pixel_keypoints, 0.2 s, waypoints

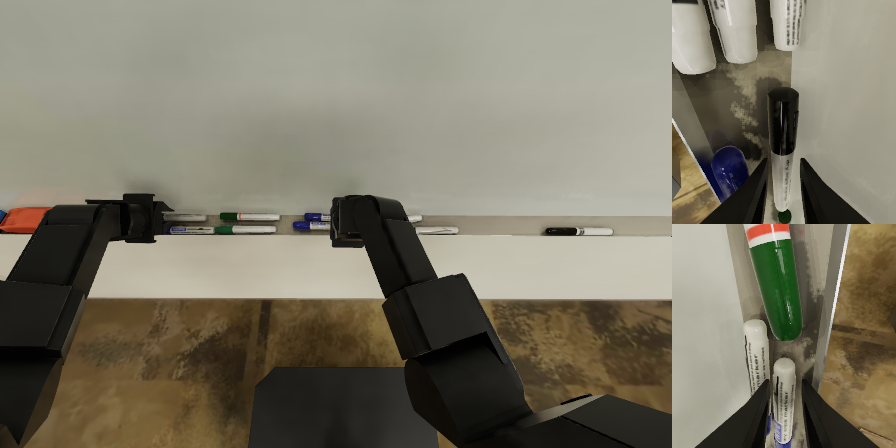R 15 6 692, -11 10 99, -1 99 -10, 24. L -392 -17 700, 17 -6 98, 1 -100 -6, 25. Base. Camera 622, 0 -50 -87

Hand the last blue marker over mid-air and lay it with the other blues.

R515495500507492499506516500 L290493501334477501334501500 B500500500
